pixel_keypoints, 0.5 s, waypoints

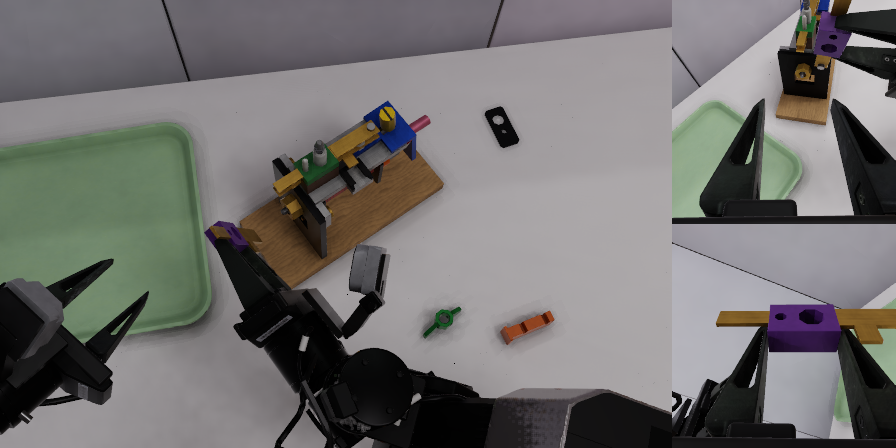R -95 27 707, -59 -79 16, 19 5 98, 40. L -185 56 676, 60 -60 53, 75 65 -12, 40. Camera 912, 0 -36 -93

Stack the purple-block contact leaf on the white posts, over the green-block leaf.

R534629503450472544464465481 L175800546289636501227586507
